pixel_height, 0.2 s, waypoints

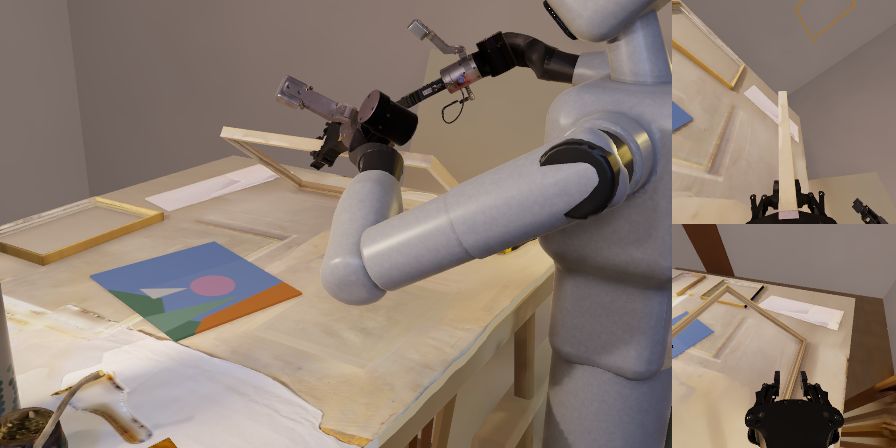R 116 301 1602, -86 48 15, 21 6 98, 30. L -31 324 1358, -45 36 81, 33 -78 53, 22. Camera 512, 0 33 94, 100 0 0

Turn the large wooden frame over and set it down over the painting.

R405114198507501500501 L300124236491505510478
